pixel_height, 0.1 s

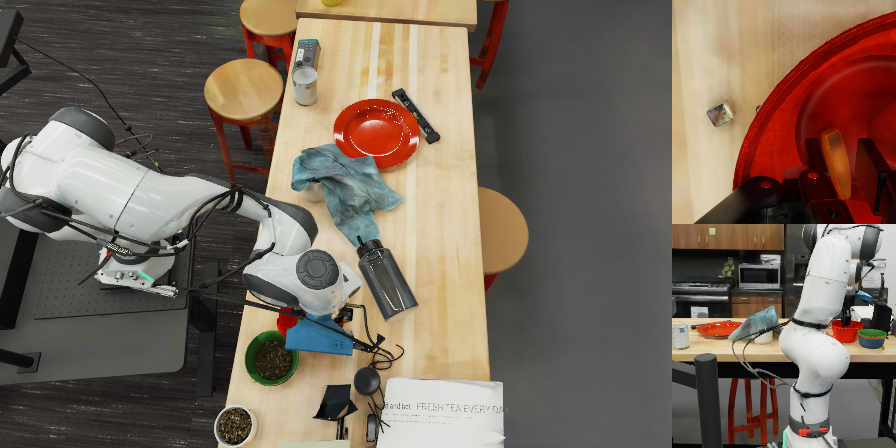R -29 997 253, 1 100 0, -99 1 11, 23. Camera 1040, 0 89 45, 100 0 0

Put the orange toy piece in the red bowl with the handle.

R323313110500499500501
